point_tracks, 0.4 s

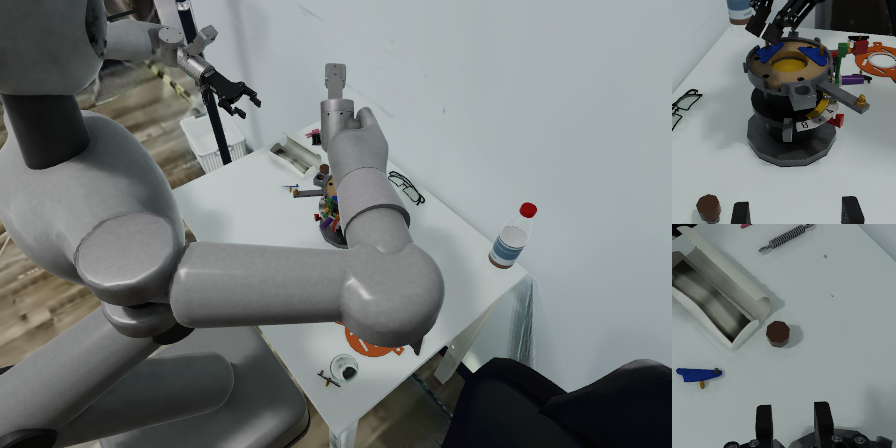R -12 -194 972, -6 -10 99, 100 -3 6, 22. L -222 -295 1044, 79 61 -9, -56 65 -52, 50. Camera 878, 0 -63 -78
0: (333.7, 136.0, 0.853)
1: (321.7, 141.8, 0.971)
2: (339.7, 141.4, 0.973)
10: (212.0, 79.3, 1.055)
11: (238.6, 114.0, 1.026)
12: (257.2, 100.1, 1.062)

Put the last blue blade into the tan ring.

0: (320.4, 137.6, 0.897)
1: (312.1, 145.8, 1.016)
2: (329.1, 145.7, 1.017)
10: (212.0, 79.4, 1.055)
11: (238.5, 114.1, 1.026)
12: (257.2, 100.2, 1.062)
